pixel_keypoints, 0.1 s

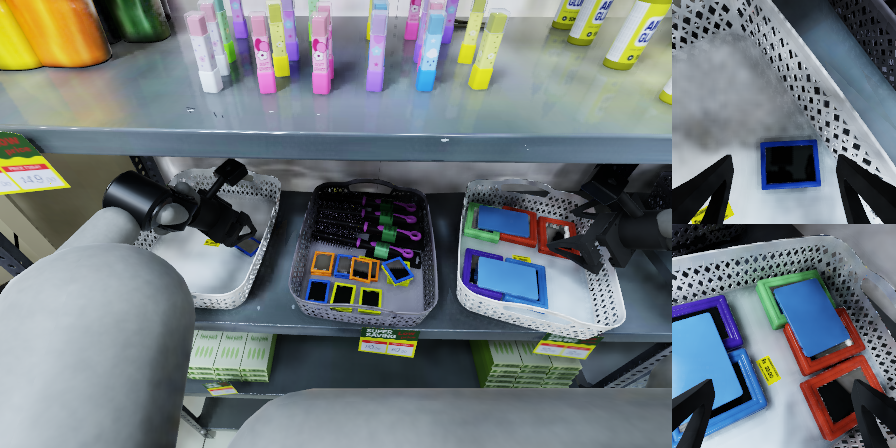R 400 10 574, -37 1 93, 69 -67 29, 86. L -194 1 673, 38 20 90, 79 44 -43, 65. Base. Camera 547, 0 -70 -72

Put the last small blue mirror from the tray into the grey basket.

R817509500713542499745477501 L363496521421529518391501519 B500500500
